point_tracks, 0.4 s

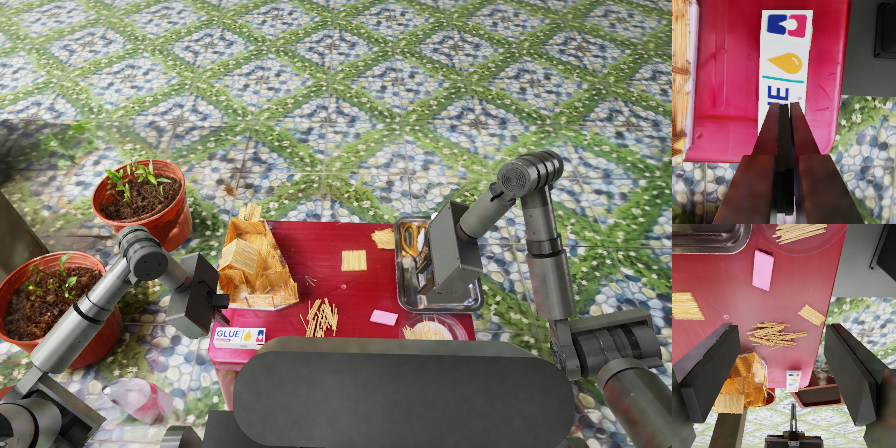R 173 111 901, -33 60 73, -3 76 -64, 42. L -247 215 1000, 35 62 70, 3 74 -67, 0. Camera 987, 0 -65 -76
0: (454.7, 245.6, 0.814)
1: (421.7, 266.7, 0.921)
2: (424.5, 293.1, 0.881)
10: (193.0, 293.7, 0.916)
11: (223.4, 325.6, 0.994)
12: (224.6, 317.6, 1.007)

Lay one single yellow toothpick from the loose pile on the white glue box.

0: (452.0, 246.3, 0.815)
1: (419.1, 267.2, 0.923)
2: (421.9, 293.6, 0.883)
10: (215.6, 291.5, 0.938)
11: (242.8, 324.2, 1.014)
12: (242.0, 317.0, 1.028)
